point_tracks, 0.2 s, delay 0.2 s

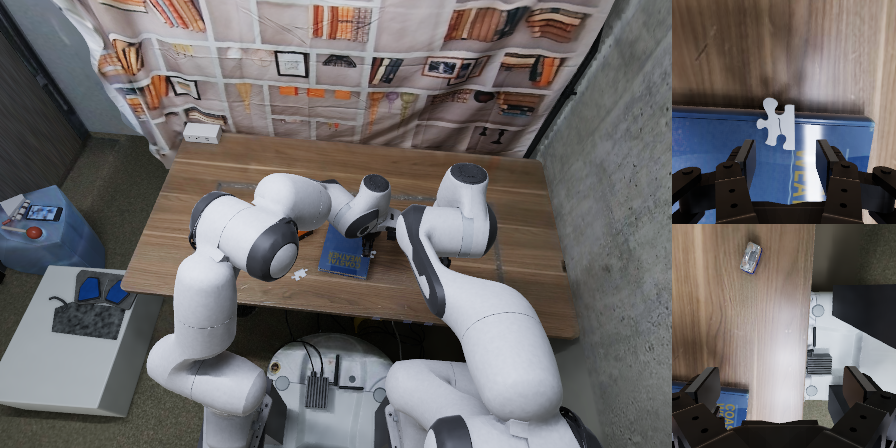R 255 87 1029, 1 56 83, -6 83 -56, 85. L 101 74 1305, -1 55 84, -15 83 -54, 42. Camera 1219, 1 -54 -84
0: (445.2, 232.4, 0.930)
1: (433.6, 240.4, 1.058)
2: (436.7, 276.2, 1.000)
10: (370.0, 226.7, 1.204)
11: (366.0, 255.0, 1.288)
12: (368.0, 238.6, 1.321)

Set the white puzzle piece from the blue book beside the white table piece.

10: (372.0, 228.8, 1.229)
11: (367.9, 256.0, 1.314)
12: (369.6, 239.9, 1.347)
